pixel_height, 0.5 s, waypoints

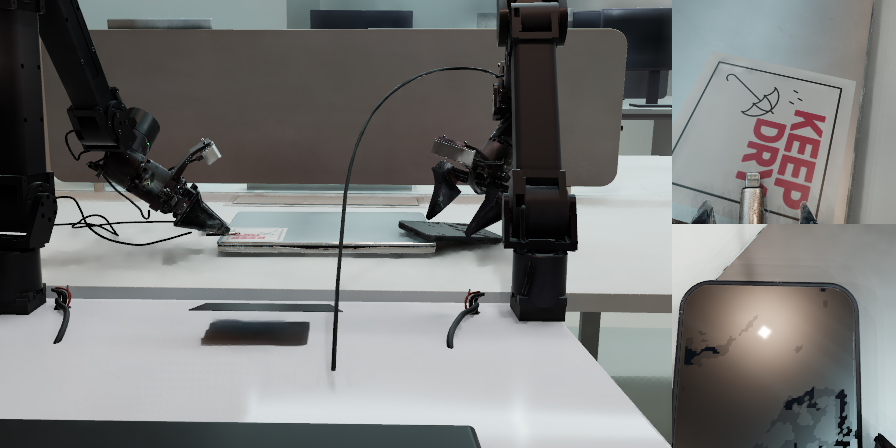R 179 252 1200, -60 74 -31, -55 -11 83, 88. L -175 253 1171, 80 57 19, 25 -3 -97, 33. Camera 292, 0 21 98, 100 0 0

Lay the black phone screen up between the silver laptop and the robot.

R451226033 L220230030500498501499
